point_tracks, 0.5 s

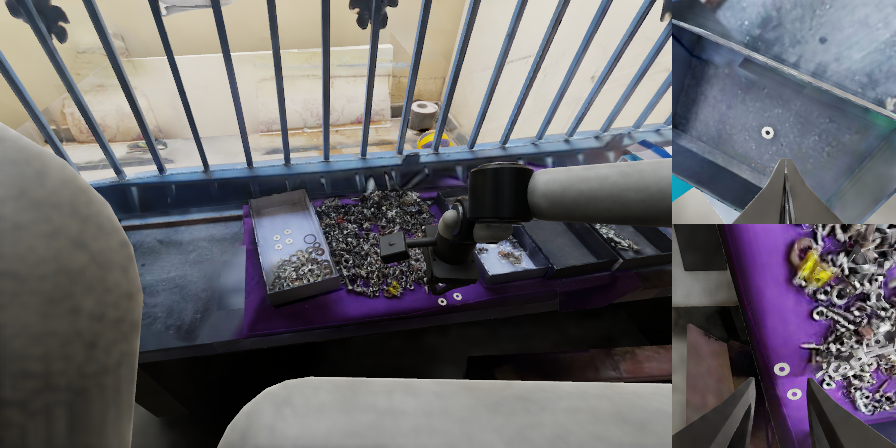R 173 101 573, -3 68 74, 3 -73 68, 32. L -452 57 542, -6 41 91, 85 50 -17, 0. Base. Camera 549, 1 -69 -72
0: (456.7, 237.4, 0.485)
1: (439.0, 295.6, 0.556)
2: (433.8, 269.8, 0.591)
10: (-5.6, 229.9, 0.433)
11: (63.2, 262.4, 0.540)
12: (54.4, 255.9, 0.543)
base: (0.000, 0.000, 0.000)

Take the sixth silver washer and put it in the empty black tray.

0: (463.8, 251.8, 0.508)
1: (447.2, 306.5, 0.578)
2: (441.5, 280.9, 0.614)
10: (1.9, 247.7, 0.459)
11: (60.2, 275.3, 0.566)
12: (52.0, 268.4, 0.569)
